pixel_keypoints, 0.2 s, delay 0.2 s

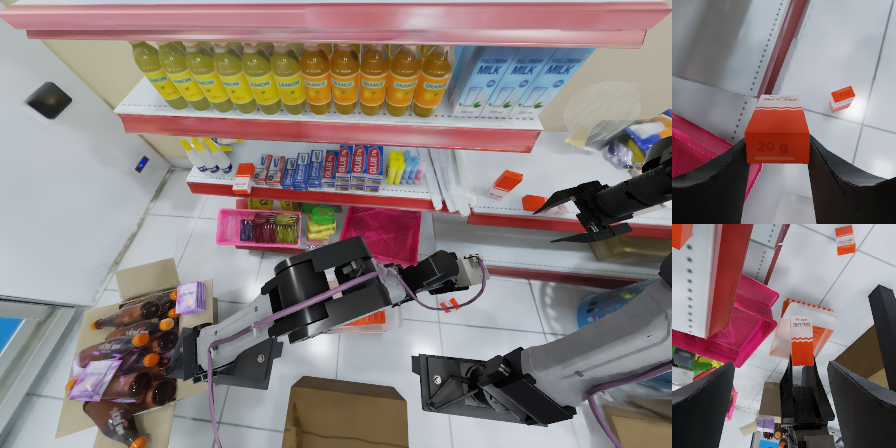R 508 2 521, -3 36 93, 25 91 -34, 71. L 311 139 624, 86 -3 51, 21 93 -30, 41. Camera 976, -4 -46 -89

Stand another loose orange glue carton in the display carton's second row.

R763449550705465542727517522 L561582520591594527586567526
